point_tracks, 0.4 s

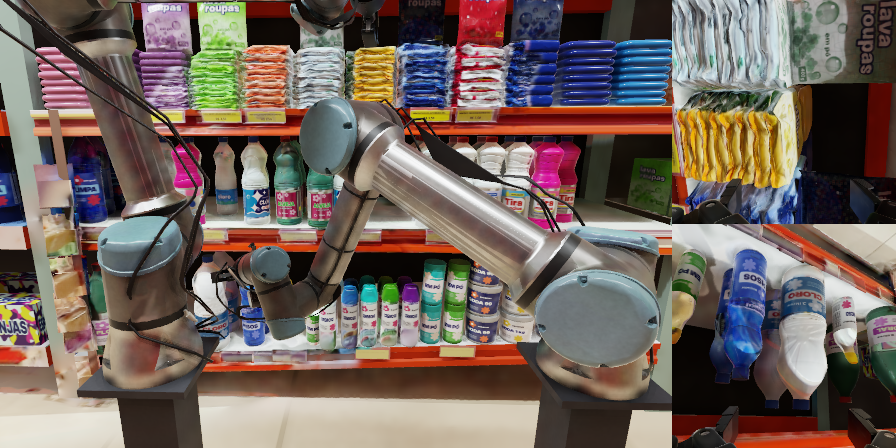R -267 132 1075, -45 17 87, -87 15 -48, 87. L 91 -468 945, 21 1 98, 5 -100 0, 87. Camera 279, 0 -97 -23
0: (248.0, 270.3, 0.970)
1: (255.6, 269.4, 1.101)
2: (216.1, 277.6, 1.050)
10: (368.1, -3.7, 0.827)
11: (375.7, 2.5, 0.945)
12: (373.7, 47.9, 0.945)

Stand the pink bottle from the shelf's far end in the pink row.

0: (231.1, 236.5, 0.993)
1: (238.3, 239.6, 1.124)
2: (199.1, 246.4, 1.068)
10: (368.1, -3.8, 0.827)
11: (375.7, 2.3, 0.945)
12: (373.7, 47.9, 0.945)
